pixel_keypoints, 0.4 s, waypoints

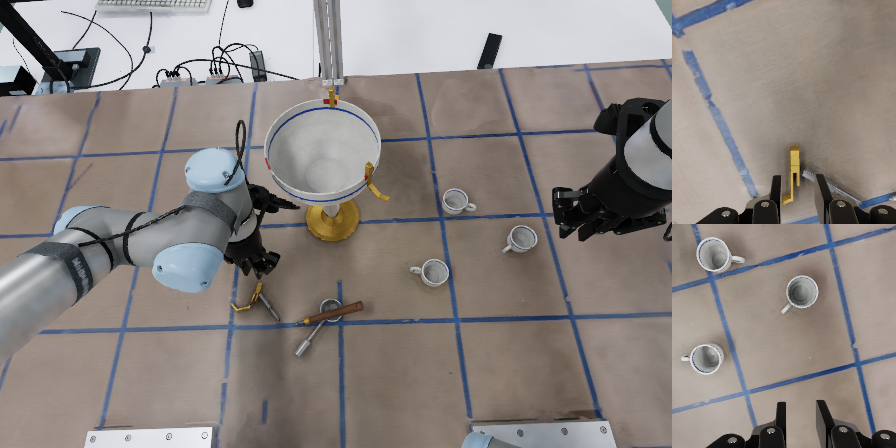R 353 10 549, 6 43 90, 97 18 -15, 24. L -172 98 775, 0 56 83, 95 26 -18, 26. Camera 814, -5 -42 -91

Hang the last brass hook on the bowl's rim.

R790448500723506500751514501 L413551577434596567413585567
